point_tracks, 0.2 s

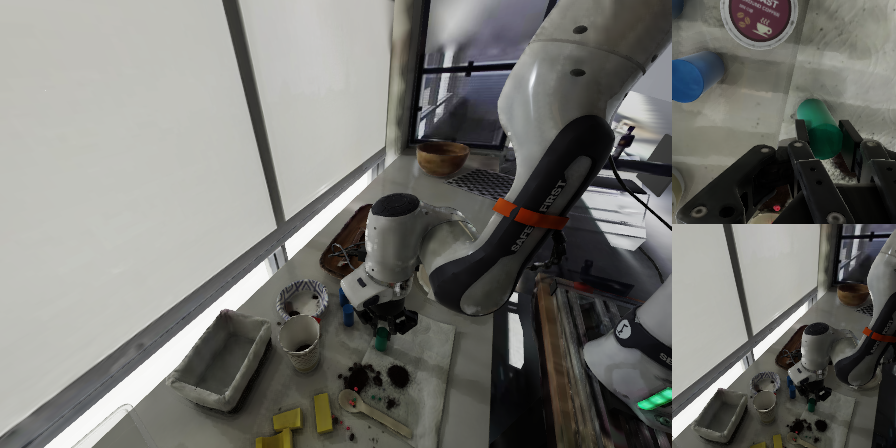R 108 253 544, 5 83 56, 94 14 -30, 29. Camera 579, -6 -83 -56
0: (385.9, 299.1, 0.477)
1: (372.1, 329.5, 0.551)
2: (393.2, 335.4, 0.537)

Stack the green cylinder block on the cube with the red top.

0: (376.9, 284.4, 0.461)
1: (370.3, 319.6, 0.531)
2: (379.2, 322.0, 0.524)
